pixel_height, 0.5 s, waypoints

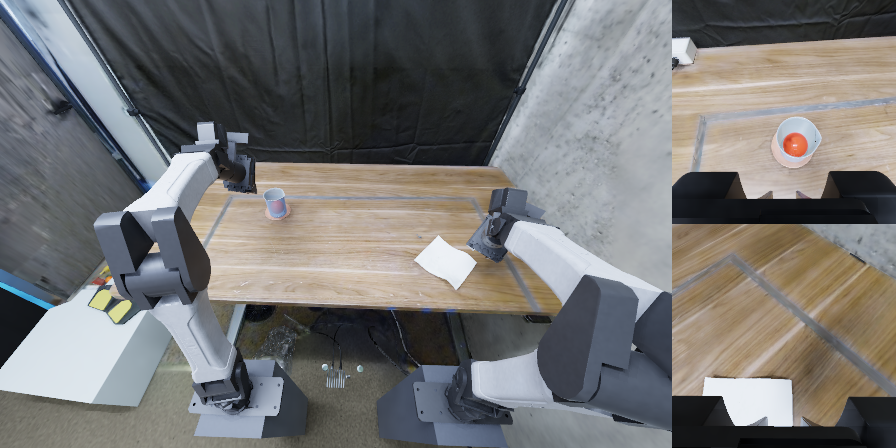R 414 533 380, 47 74 47, 69 2 -72, 33. L -269 452 557, 11 69 71, 99 -1 -14, 24. Camera 636, 0 73 68, 100 0 0

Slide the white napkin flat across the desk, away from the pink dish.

R487246154495500502499 L251192185500500500501
